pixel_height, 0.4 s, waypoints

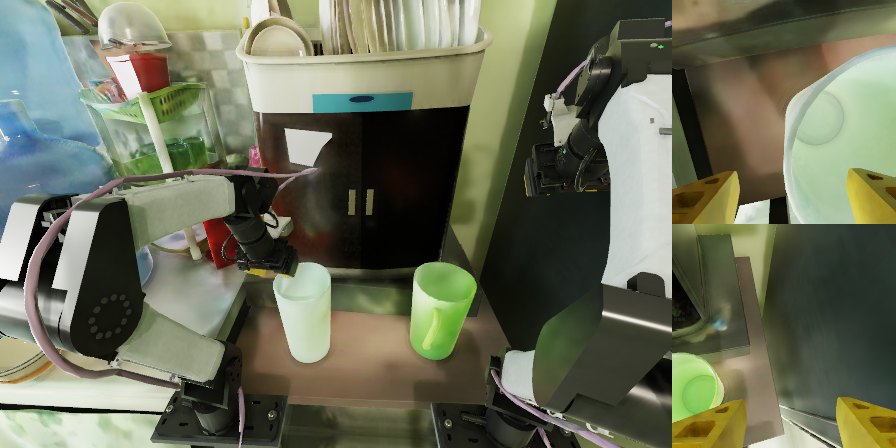R 343 207 437, 32 71 63, 95 -20 -26, 47. L -145 420 505, 14 94 31, 97 -6 -25, 55. Camera 559, -2 52 86, 100 3 0

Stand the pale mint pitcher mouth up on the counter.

R561186352500500500501 L280282102499498500499
